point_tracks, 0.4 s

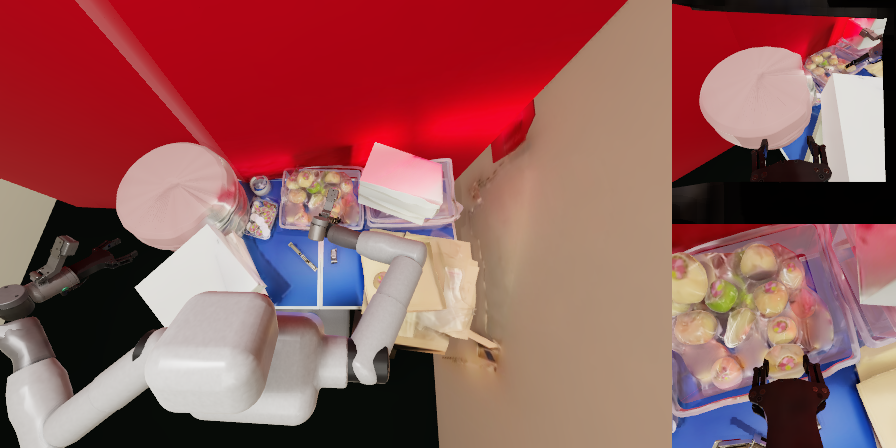R -25 -30 1109, 14 -18 97, 97 24 -9, 59. L -696 79 812, 42 -46 78, 85 49 -16, 72. Camera 1126, -1 -31 -95
0: (325.6, 221.9, 0.992)
1: (322.0, 215.1, 1.112)
2: (338.9, 219.3, 1.105)
10: (80.6, 270.0, 0.718)
11: (135.3, 255.1, 0.805)
12: (115.3, 240.8, 0.820)

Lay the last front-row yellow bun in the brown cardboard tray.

0: (340.5, 229.4, 0.910)
1: (334.9, 221.1, 1.030)
2: (352.8, 225.5, 1.024)
